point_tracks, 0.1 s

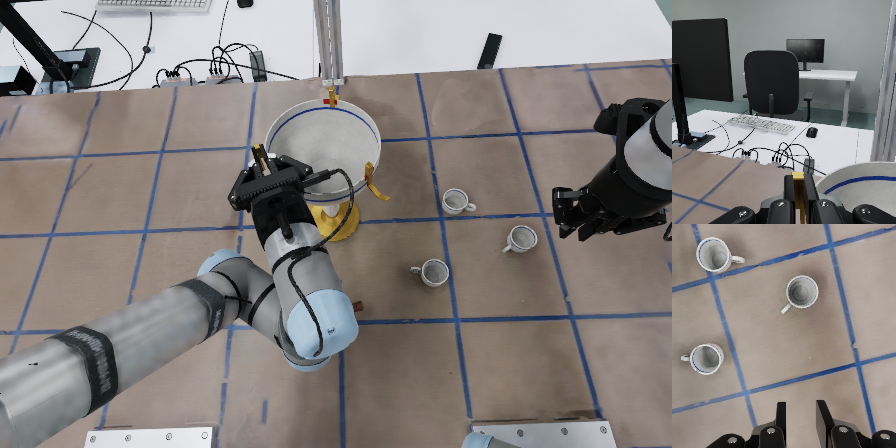R 353 10 549, 6 43 90, 97 18 -15, 24. L -120 -109 587, -35 -75 56, 93 -36 10, 10. Camera 814, -5 -42 -91
0: (628.2, 189.1, 0.441)
1: (559.3, 227.8, 0.553)
2: (591.0, 233.3, 0.546)
10: (280.5, 210.4, 0.519)
11: (269.2, 151.7, 0.588)
12: (251.3, 158.1, 0.585)

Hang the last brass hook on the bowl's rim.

0: (628.0, 189.1, 0.441)
1: (559.2, 227.8, 0.553)
2: (590.8, 233.3, 0.546)
10: (283.2, 210.5, 0.522)
11: (268.9, 153.2, 0.590)
12: (256.8, 157.5, 0.588)
